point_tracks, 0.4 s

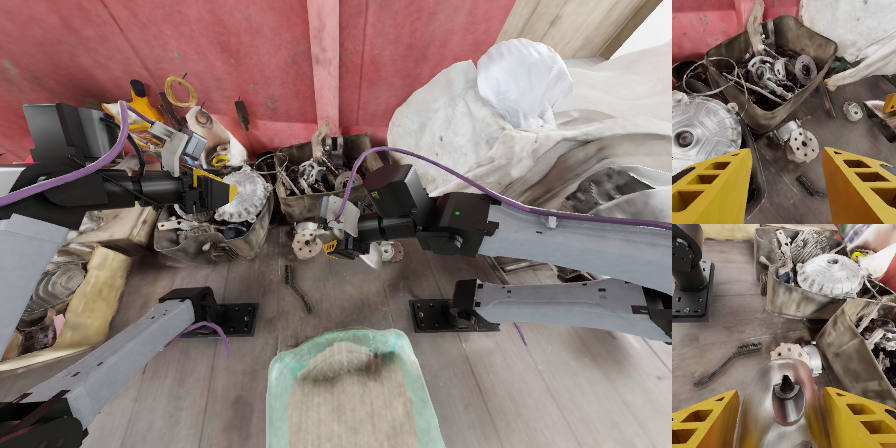R -13 19 442, -77 12 62, 12 -93 34, 55. L -230 -79 414, 57 -19 80, 79 38 -48, 48. Camera 618, -1 -54 -84
0: (379.8, 226.1, 0.367)
1: (327.9, 249.2, 0.429)
2: (332.4, 216.7, 0.455)
10: (147.3, 188.6, 0.318)
11: (233.3, 190.5, 0.398)
12: (216.0, 181.1, 0.430)

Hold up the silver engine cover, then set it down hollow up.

0: (402.2, 197.8, 0.341)
1: (333.4, 207.0, 0.369)
2: (335.3, 189.7, 0.377)
10: (179.3, 200.3, 0.336)
11: (258.7, 198.1, 0.380)
12: (248.1, 180.4, 0.417)
